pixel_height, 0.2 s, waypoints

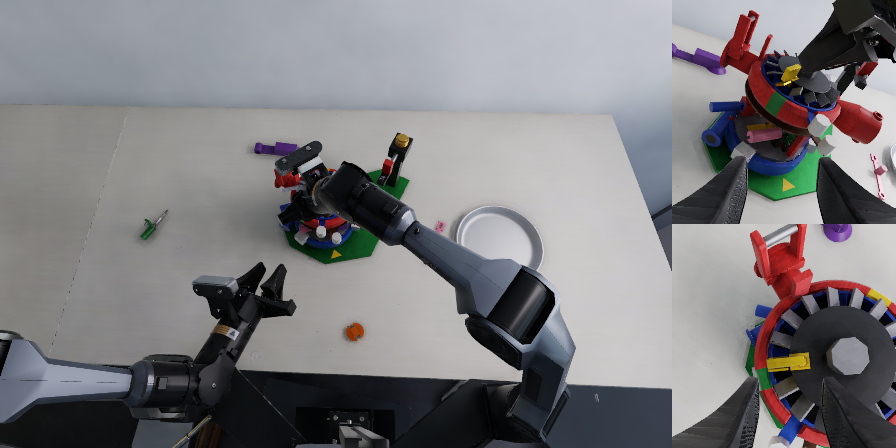R -48 666 361, -27 87 41, 84 1 54, 35. L -121 682 222, 35 32 88, 90 -39 -21, 38. Camera 871, 0 91 42, 100 0 0

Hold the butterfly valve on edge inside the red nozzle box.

R310197208501499501501 L270271189500500500501
